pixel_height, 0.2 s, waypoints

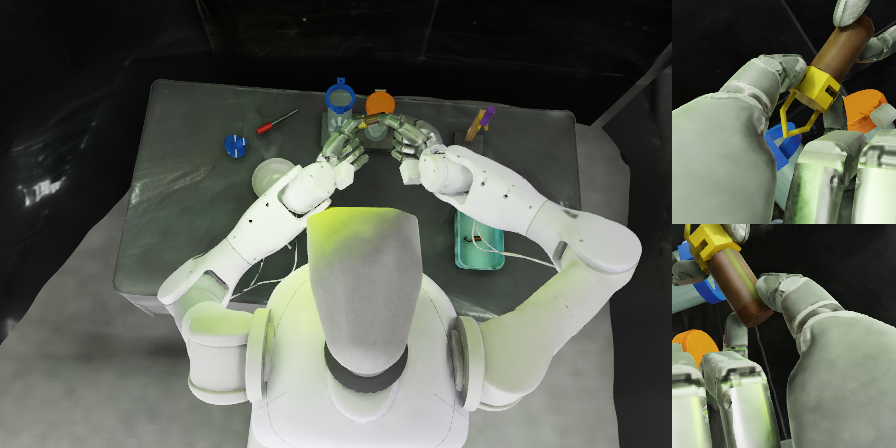R 118 1044 571, -90 2 44, -23 -87 -43, 20, tips -45 -80 197, -44 -109 197, -25 -78 96, -5 -81 91, 14 -87 81. L 73 1056 566, 66 -34 67, 29 94 18, 24, tips -45 78 195, -46 112 196, -26 76 99, -5 79 94, 13 84 83. Camera 1285, 1 96 29, 100 -1 0

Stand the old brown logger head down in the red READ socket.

R383118240533489503480t500500500 L363123229498501500476t500500500
